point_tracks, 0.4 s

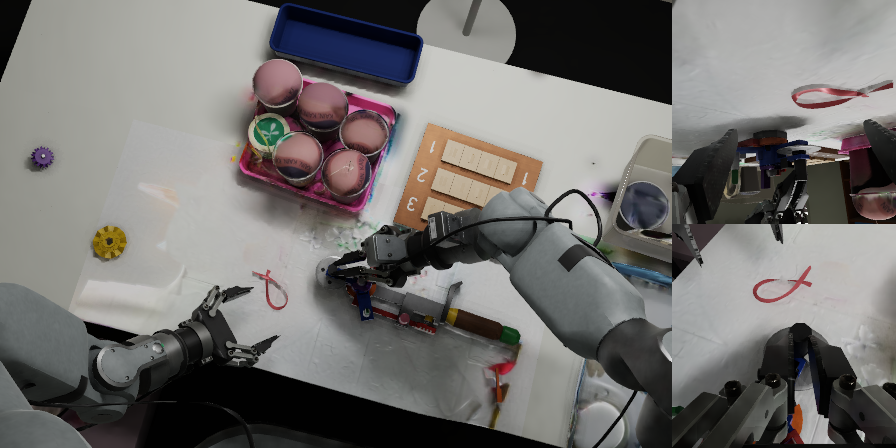R 2 69 1272, -79 21 58, -9 -97 22, 13. L -111 138 1278, 66 -23 71, -50 -84 19, 79. Camera 1317, 0 -22 -97
0: (402.3, 254.3, 1.203)
1: (338.3, 279.3, 1.269)
2: (336.3, 258.2, 1.276)
10: (203.7, 338.5, 1.193)
11: (248.7, 285.5, 1.288)
12: (279.7, 340.9, 1.269)

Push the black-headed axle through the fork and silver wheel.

0: (402.4, 268.3, 1.197)
1: (336.6, 276.0, 1.269)
2: (338.0, 263.3, 1.274)
10: (203.6, 338.5, 1.193)
11: (248.4, 285.2, 1.288)
12: (279.7, 341.1, 1.269)
